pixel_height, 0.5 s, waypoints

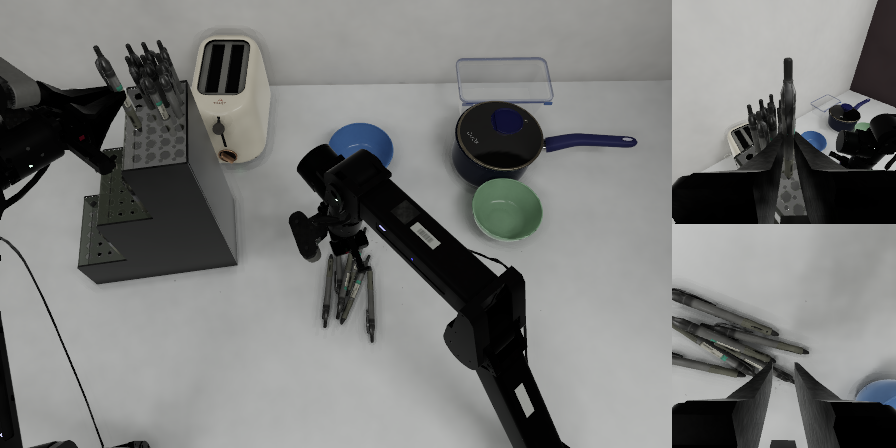R -4 839 387, -9 99 10, -33 -12 93, 21. L -260 468 396, 59 24 77, 79 0 -61, 9. Camera 902, -1 90 44, 100 1 0

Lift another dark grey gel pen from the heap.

R341241061503443494501 L119087426500503500491
